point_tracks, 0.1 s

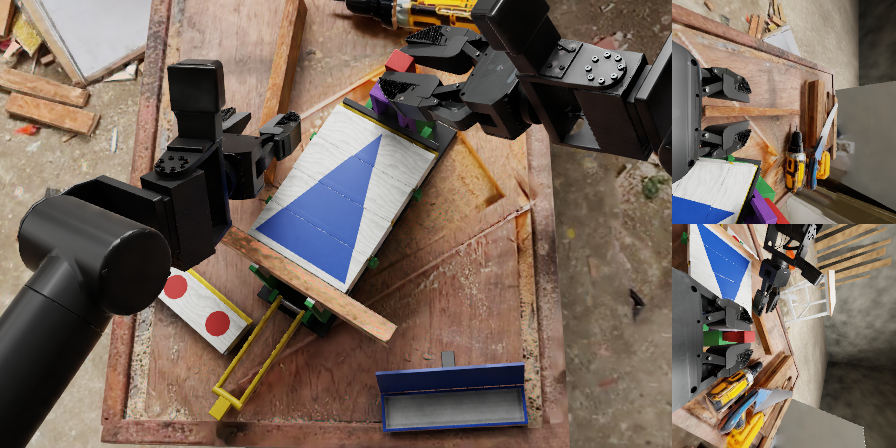R 68 -164 783, -66 -28 69, 54 -82 19, 22. L -89 -126 906, 22 -48 85, 97 9 -21, 35. Camera 849, -17 -33 -93
0: (494.8, 83.9, 0.700)
1: (390.7, 82.5, 0.779)
2: (411.8, 51.2, 0.787)
10: (228.0, 159.6, 0.804)
11: (284.5, 120.4, 0.900)
12: (240.6, 117.8, 0.911)

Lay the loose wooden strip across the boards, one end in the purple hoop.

0: (497.2, 88.3, 0.704)
1: (397.9, 82.6, 0.786)
2: (412.6, 60.9, 0.791)
10: (229.0, 158.8, 0.804)
11: (285.6, 119.8, 0.900)
12: (241.5, 117.0, 0.912)
